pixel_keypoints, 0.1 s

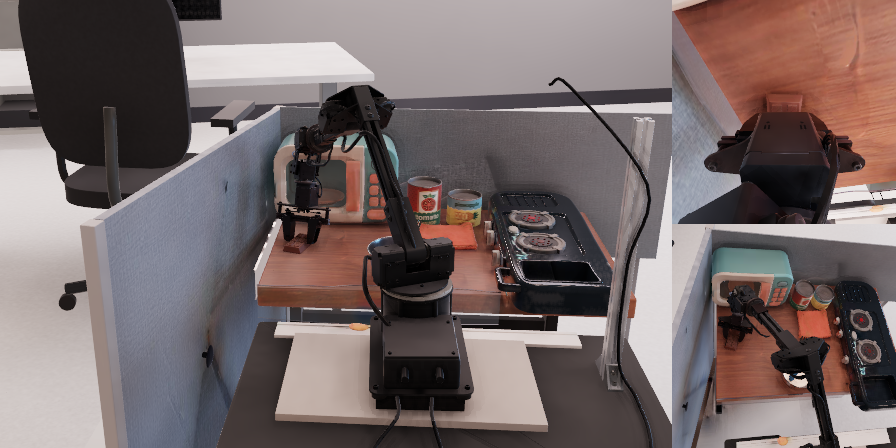R -63 21 1485, -9 99 12, 94 12 -32, 32. Camera 566, 0 -93 -36

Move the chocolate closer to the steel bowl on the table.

R473413496457510496478514498
